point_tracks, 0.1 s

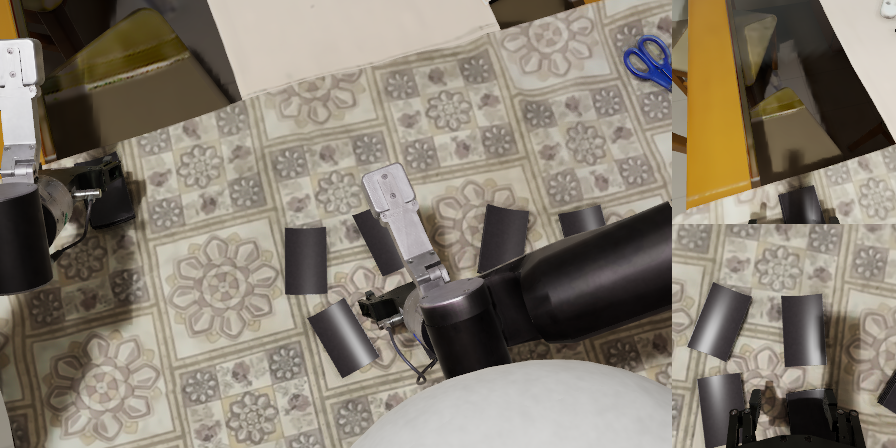R 71 71 1061, -15 -9 98, 93 -36 10, 59. L -285 -58 1049, -6 -29 96, 100 -9 3, 69. Camera 1080, 0 -30 -95
0: (427.5, 309.1, 0.942)
1: (367.6, 302.6, 1.056)
2: (434.6, 276.1, 1.065)
10: (46.6, 199.3, 0.934)
11: (113.2, 166.5, 1.050)
12: (30.6, 173.7, 1.047)

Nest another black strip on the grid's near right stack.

0: (395.5, 303.1, 0.940)
1: (341.1, 293.6, 1.055)
2: (411.2, 272.1, 1.061)
10: (46.4, 199.2, 0.934)
11: (113.1, 166.4, 1.050)
12: (30.6, 173.5, 1.047)
